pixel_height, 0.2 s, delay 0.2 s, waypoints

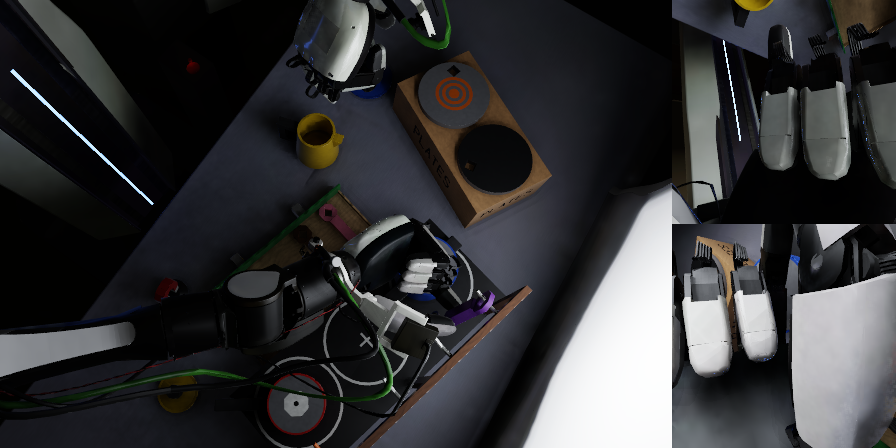R 134 654 79, 51 65 -56, -41 -39 -82, 15, tips 45 91 67, 47 51 72, 22 74 7, 36 73 -8, 46 74 -26. L 33 631 410, -14 86 50, -56 34 -75, 91, tips 43 -127 68, 42 -7 73, 24 -71 8, 36 -69 -6, 50 -67 -21. Camera 833, 0 96 28, 100 0 0

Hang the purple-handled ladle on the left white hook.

R450316178500499500528t500500500i500500500 L361059201500500500504t500501500i500499500
